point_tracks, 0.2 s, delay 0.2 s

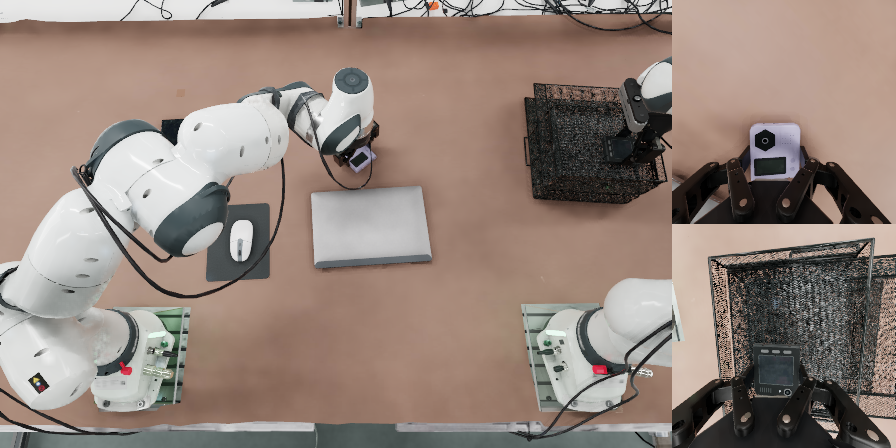R 705 -181 983, -2 43 90, 10 -90 43, 73. L 61 -197 1138, 9 25 96, 76 -64 10, 77. Camera 1022, -1 -32 -95
0: (659.1, 117.6, 0.875)
1: (627.0, 166.2, 0.963)
2: (618.9, 135.4, 1.003)
10: (355.7, 135.2, 1.022)
11: (370.2, 144.3, 1.143)
12: (344.5, 165.5, 1.133)

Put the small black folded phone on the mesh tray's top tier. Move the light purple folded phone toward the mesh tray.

0: (663.7, 112.6, 0.876)
1: (630.0, 154.1, 0.974)
2: (625.0, 136.8, 0.996)
10: (355.8, 134.8, 1.020)
11: (364.8, 148.6, 1.139)
12: (349.8, 160.9, 1.133)
